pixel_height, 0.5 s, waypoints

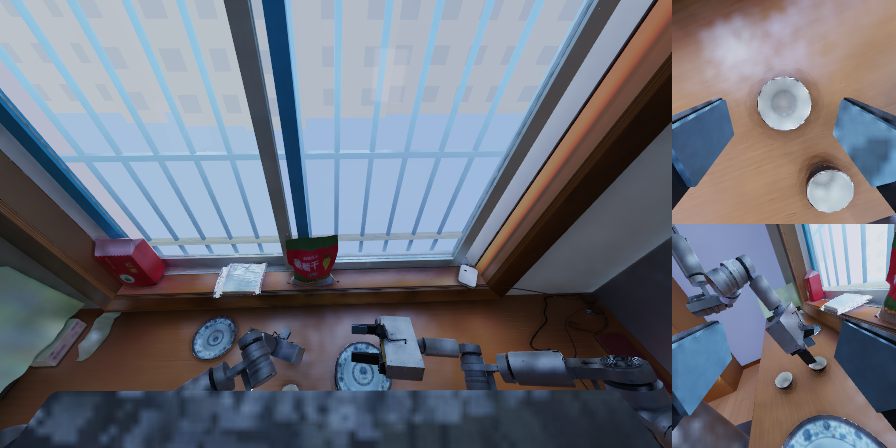R 57 624 229, -100 3 7, 8 37 93, 76. L -157 795 271, 9 96 26, 94 0 -33, 76. Base. Camera 880, 0 68 74, 100 -1 0

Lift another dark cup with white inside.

R357342256500500500501 L289353031500501500501 B500500500
